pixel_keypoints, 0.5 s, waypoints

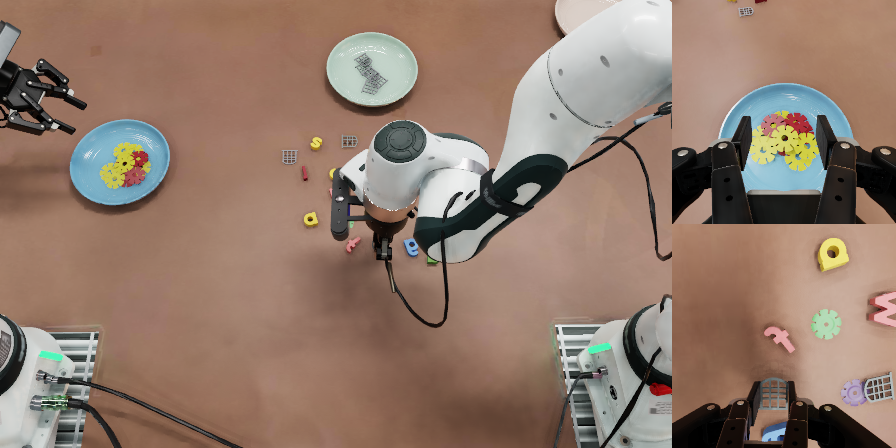R 83 34 1137, -2 41 91, 3 -91 42, 29. L -476 -195 1099, 77 40 50, -20 89 -41, 53. Camera 1083, 0 -42 -91

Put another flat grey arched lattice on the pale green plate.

R558315534550376537554364525 L173290500233368499249315501
